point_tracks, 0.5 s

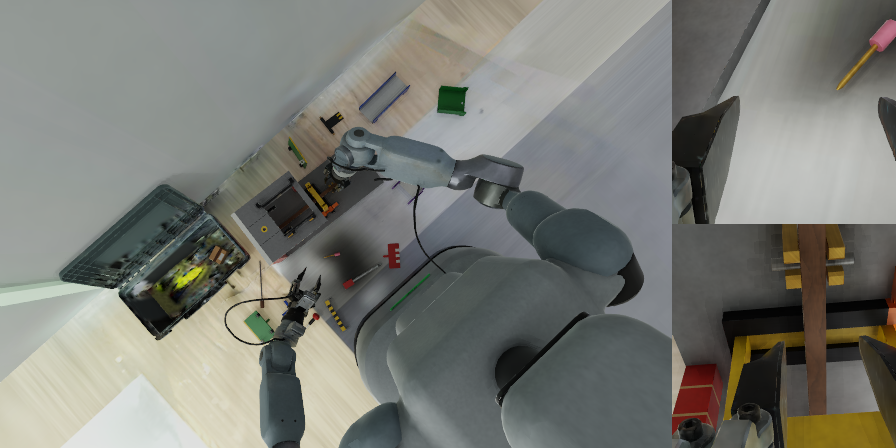R -21 -126 1201, -27 26 93, 61 79 -4, 32. L -79 167 1193, 29 -74 61, 83 51 22, 55. Camera 1283, 0 -6 -100
0: (339.6, 172.7, 1.090)
1: (324.9, 180.8, 1.202)
2: (334.4, 192.9, 1.200)
10: (299.7, 304.9, 1.120)
11: (321.7, 278.9, 1.201)
12: (302.8, 268.3, 1.185)

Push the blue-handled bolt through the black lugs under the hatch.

0: (339.5, 172.7, 1.090)
1: (324.8, 180.6, 1.203)
2: (334.5, 193.0, 1.200)
10: (280.2, 321.0, 1.108)
11: (304.0, 297.3, 1.196)
12: (290.2, 287.1, 1.188)
